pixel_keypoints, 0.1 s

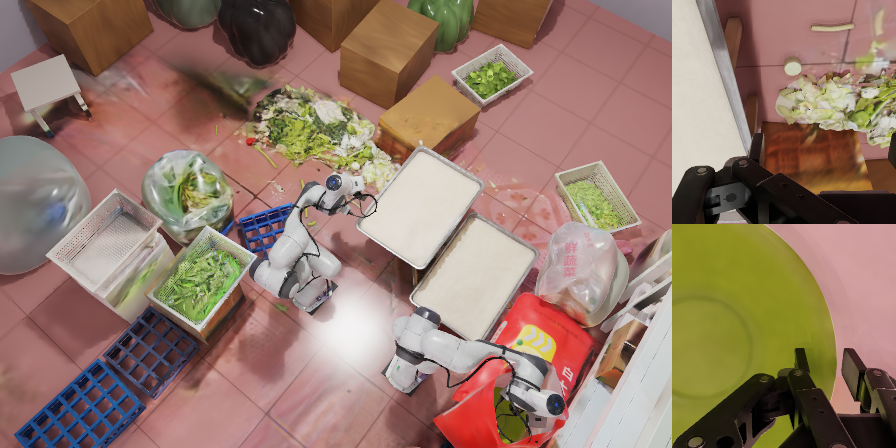R 692 672 2122, -7 25 96, 76 -61 22, 30. L 90 -153 2571, 30 5 95, -77 -57 27, 88. Camera 2611, 1 -46 -89

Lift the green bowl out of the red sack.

R689761502675763503679757500
